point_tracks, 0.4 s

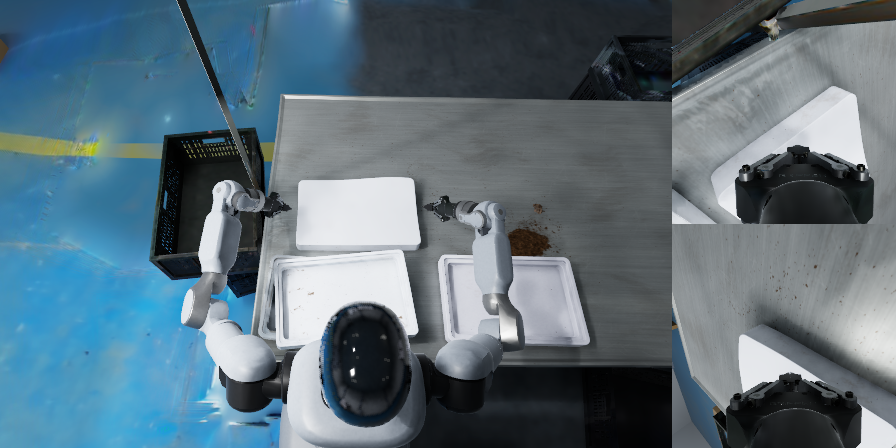R 335 -67 1483, -49 -13 86, 12 97 22, 0. L -173 -59 1476, 52 9 85, 31 -94 -10, 0. Camera 1377, 0 -45 -89
0: (448.2, 209.3, 1.379)
1: (424.6, 203.6, 1.480)
2: (425.0, 208.7, 1.485)
10: (268.7, 204.3, 1.374)
11: (290.8, 205.9, 1.475)
12: (289.2, 210.9, 1.476)

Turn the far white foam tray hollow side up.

0: (445.3, 212.4, 1.407)
1: (422.3, 206.6, 1.508)
2: (422.7, 211.7, 1.512)
10: (271.2, 206.9, 1.401)
11: (292.7, 208.3, 1.503)
12: (291.1, 213.2, 1.504)
